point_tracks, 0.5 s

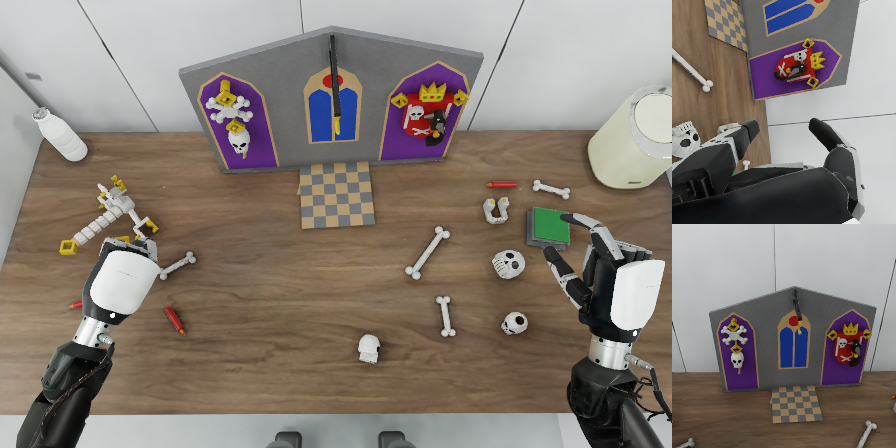R 320 18 648, -42 -61 67, 10 -76 -64, 49, tips -11 119 180, -8 190 174, -12 129 110, -34 125 105, -51 127 109. L -373 44 810, -42 -35 84, 75 -65 10, 16, tips 51 137 168, 47 175 162, 41 131 105, 62 128 97, 78 128 96. Camera 849, 0 -41 -91
0: (629.8, 296.6, 0.567)
1: (548.8, 253.7, 0.670)
2: (569.0, 217.5, 0.626)
3: (-0.011, 0.119, 0.180)
4: (-0.008, 0.190, 0.174)
5: (-0.012, 0.129, 0.110)
6: (-0.034, 0.125, 0.105)
7: (-0.051, 0.127, 0.109)
10: (130.7, 278.6, 0.710)
11: (136.4, 241.7, 0.812)
12: (120.3, 254.9, 0.808)
13: (0.051, 0.137, 0.168)
14: (0.047, 0.175, 0.162)
15: (0.041, 0.131, 0.105)
16: (0.062, 0.128, 0.097)
17: (0.078, 0.128, 0.096)

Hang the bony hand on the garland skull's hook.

0: (629.8, 296.7, 0.567)
1: (548.0, 255.2, 0.672)
2: (570.1, 215.8, 0.624)
4: (-0.008, 0.189, 0.174)
10: (172.6, 261.9, 0.739)
11: (170.5, 220.5, 0.831)
12: (160.8, 226.0, 0.829)
